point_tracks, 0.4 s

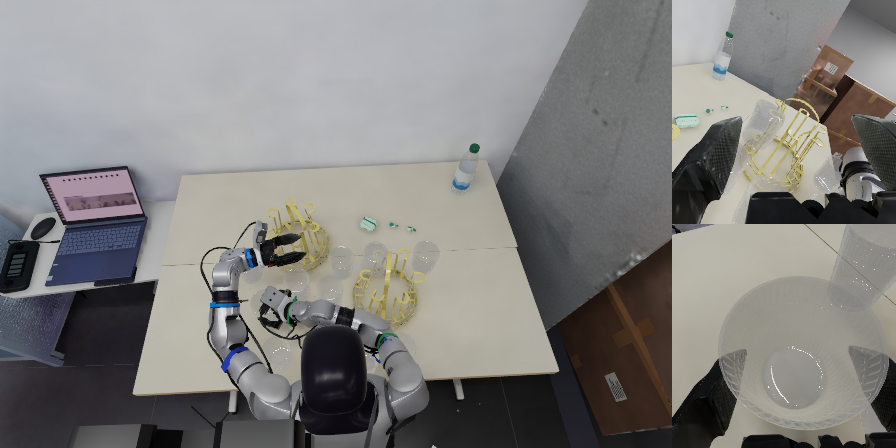R -202 241 1113, -73 4 68, 41 -78 48, 75. L -94 56 982, 96 -24 11, 21 47 -86, 81. Camera 1128, -3 -55 -83
0: (293.8, 311.3, 1.031)
1: (258.8, 321.0, 1.091)
2: (275.0, 292.4, 1.136)
10: (253.6, 257.3, 0.968)
11: (302.3, 256.3, 0.938)
12: (297.2, 236.1, 1.025)

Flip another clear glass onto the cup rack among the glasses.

0: (305.9, 311.4, 0.986)
1: (267.2, 318.1, 1.040)
2: (280.7, 293.5, 1.080)
10: (265.9, 258.9, 0.983)
11: (310.1, 257.5, 0.928)
12: (311.3, 239.6, 1.022)
